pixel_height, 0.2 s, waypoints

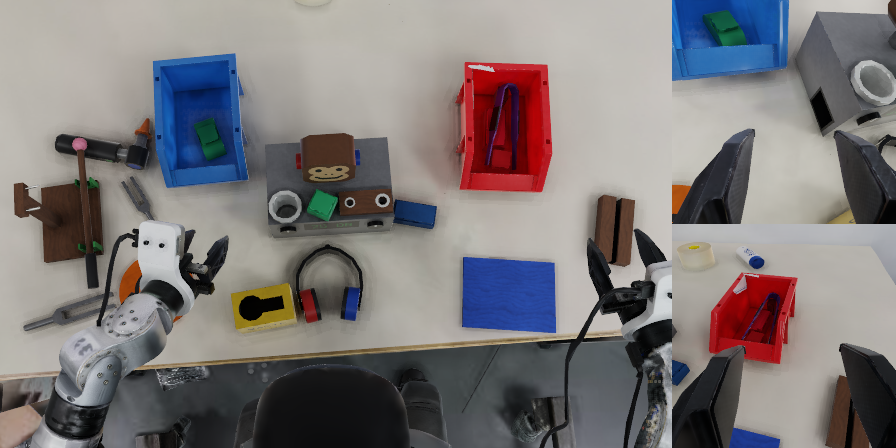R 324 740 174, -18 26 95, 98 2 18, 52. L -166 816 200, 32 57 76, 95 -23 -22, 45. Camera 922, 0 97 26, 100 0 0

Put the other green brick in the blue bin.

R614244182500500500501 L257228116513510505501
